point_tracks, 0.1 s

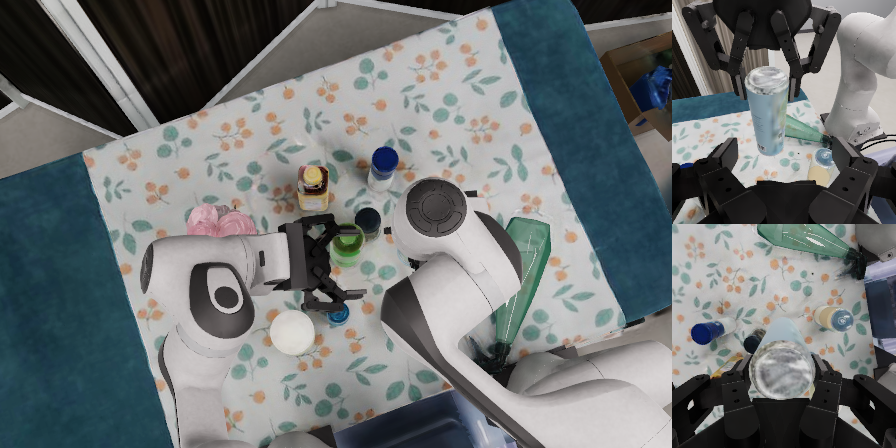R 121 28 1233, 2 14 99, 10 99 -14, 52. L 33 59 1230, 87 0 50, 10 98 -18, 85. Camera 1591, 1 -18 -98
0: (421.1, 232.0, 1.114)
1: (412.3, 219.4, 1.238)
2: (417.4, 265.5, 1.228)
10: (287.1, 264.3, 1.170)
11: (361.1, 296.5, 1.220)
12: (353.8, 228.8, 1.239)

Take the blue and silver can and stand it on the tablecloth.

0: (413.6, 235.5, 1.096)
1: (404.4, 238.5, 1.216)
2: (407.0, 259.1, 1.211)
10: (288.1, 259.7, 1.176)
11: (362.6, 291.0, 1.225)
12: (354.7, 223.7, 1.243)
